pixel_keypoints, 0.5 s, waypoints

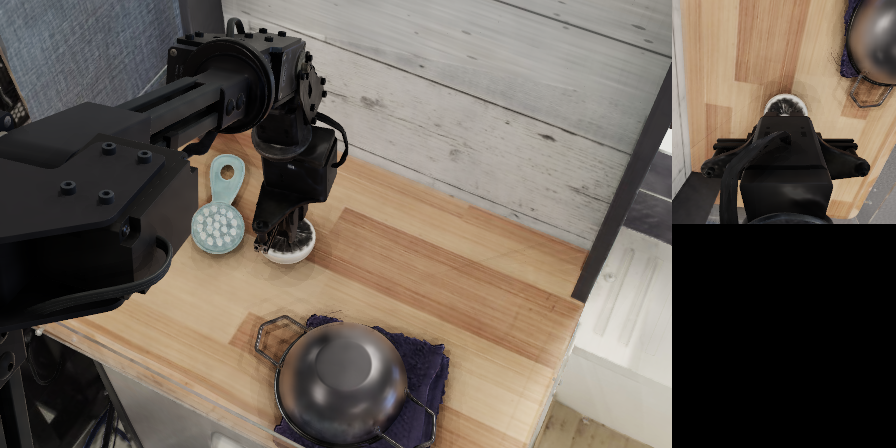R -38 -5 655, -1 57 82, -30 78 -55, 10. Camera 572, 0 -58 -82

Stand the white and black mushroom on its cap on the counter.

R544337458535485461535525465
